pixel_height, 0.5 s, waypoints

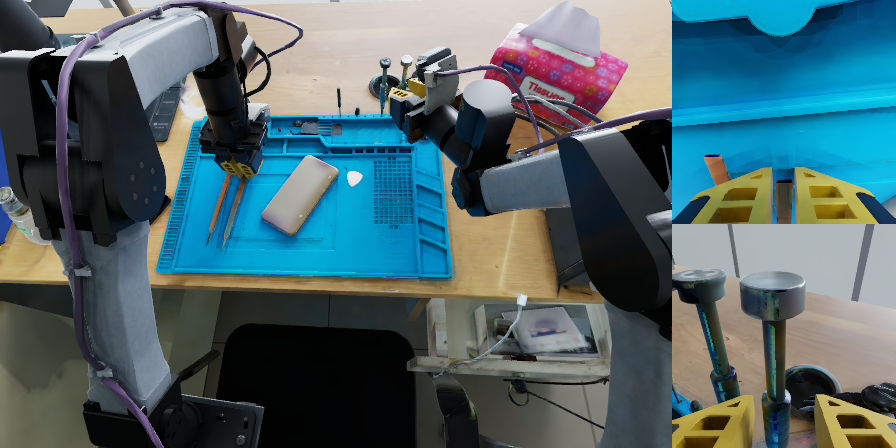R 81 477 456, -49 14 86, 87 1 49, 26. L -195 535 347, -4 97 -24, 99 0 -15, 7. Camera 552, -6 91 41, 100 7 0

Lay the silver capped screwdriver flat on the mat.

R402088082500500500474 L244170023501500501516
